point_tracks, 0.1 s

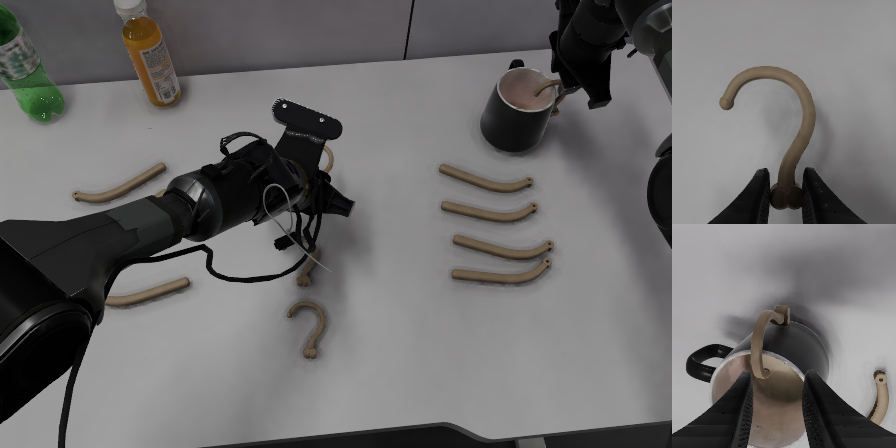R 299 -192 766, 8 22 97, 19 95 -23, 26. L -36 -48 771, 16 -4 99, 92 38 -13, 17. Camera 714, 0 -49 -87
0: (598.3, 25.9, 0.649)
1: (561.1, 60.9, 0.771)
2: (570.8, 92.5, 0.761)
10: (286.2, 185.0, 0.652)
11: (321.5, 192.5, 0.768)
12: (295.7, 181.9, 0.773)

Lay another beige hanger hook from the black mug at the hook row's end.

0: (595.0, 28.9, 0.672)
1: (569.9, 60.8, 0.793)
2: (581.5, 90.7, 0.781)
10: (281.4, 190.3, 0.666)
11: (306.0, 204.6, 0.784)
12: (291.3, 202.7, 0.786)
